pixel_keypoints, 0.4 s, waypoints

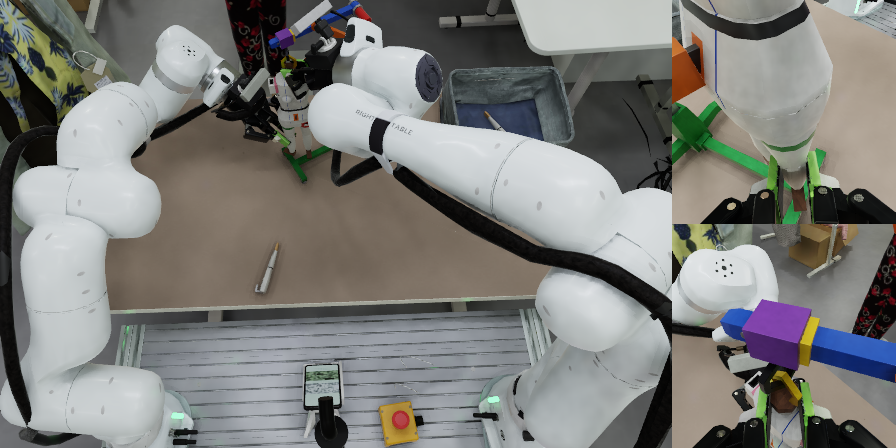R -86 -302 1000, -66 -26 70, 64 -69 34, 25. L -113 -203 1202, 77 60 21, -50 77 -39, 21. Camera 1093, -1 -45 -89

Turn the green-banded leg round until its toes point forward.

R496277500453275504460267496 L407334489451376502454366495
